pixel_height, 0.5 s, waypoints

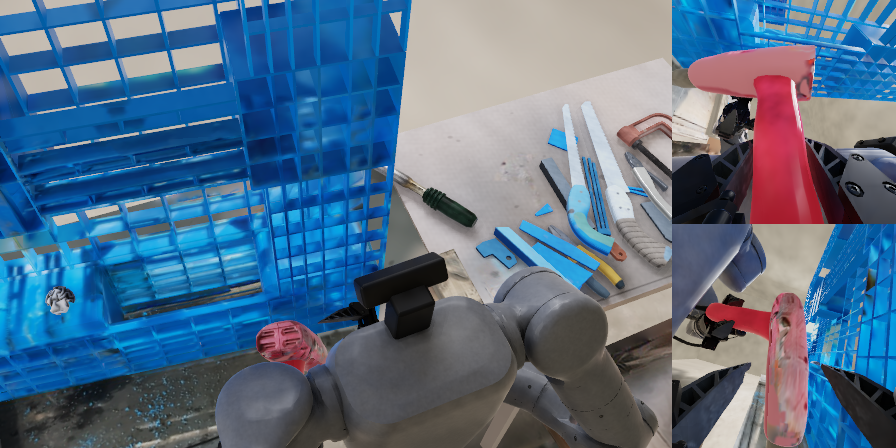R -11 1072 509, -89 -38 -26, -18 -24 95, 82. L -39 1006 388, 54 -13 83, -13 -99 -7, 42. Camera 1276, 0 82 58, 100 0 0

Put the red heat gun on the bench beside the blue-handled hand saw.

R292348235502505500499 L310403270500500500458
